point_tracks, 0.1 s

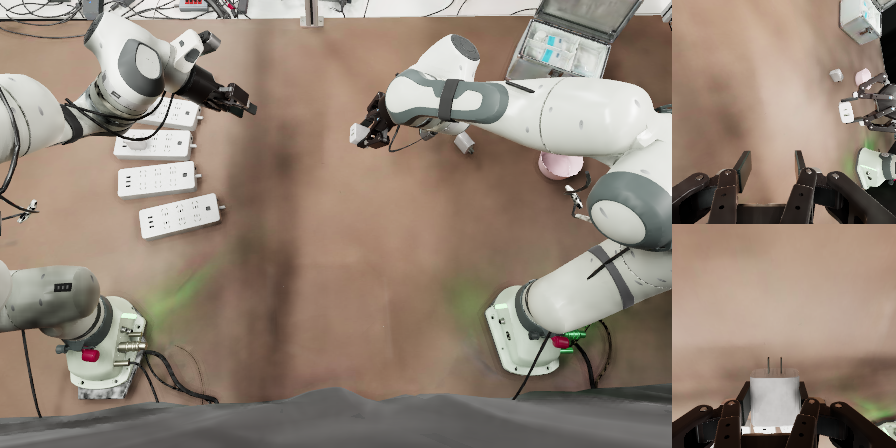R 67 -220 1133, -50 32 81, -3 92 -38, 48. L -212 -267 1076, 64 23 73, 75 3 -67, 48. Camera 1210, 1 -34 -94
0: (392.2, 110.0, 1.037)
1: (363.3, 123.6, 1.146)
2: (363.1, 147.0, 1.120)
10: (202.0, 87.6, 0.988)
11: (254.8, 108.6, 1.053)
12: (236.9, 112.5, 1.099)

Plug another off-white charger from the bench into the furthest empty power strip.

0: (379.0, 105.9, 1.034)
1: (349.2, 126.0, 1.133)
2: (349.2, 135.9, 1.122)
10: (213.8, 87.6, 0.985)
11: (267.7, 105.7, 1.044)
12: (250.1, 113.1, 1.091)
